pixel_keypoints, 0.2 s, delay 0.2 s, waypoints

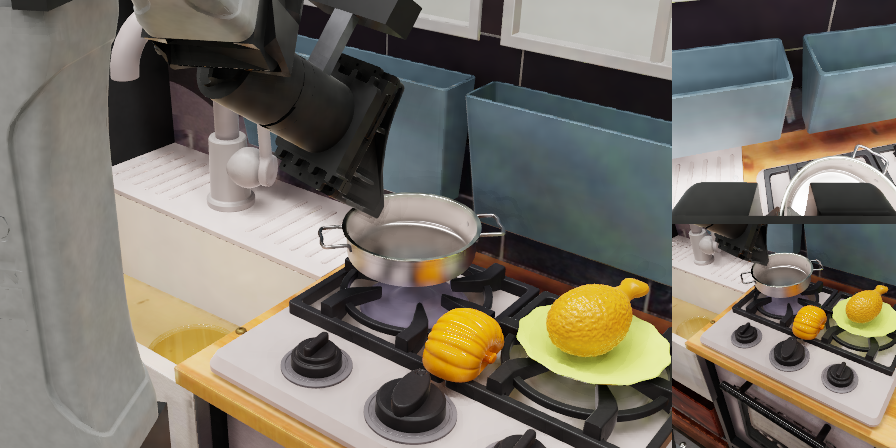R 26 -16 740, 62 28 73, 63 37 -68, 6. Camera 398, 0 -89 -46

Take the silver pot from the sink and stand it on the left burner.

R442425518531498510546510515
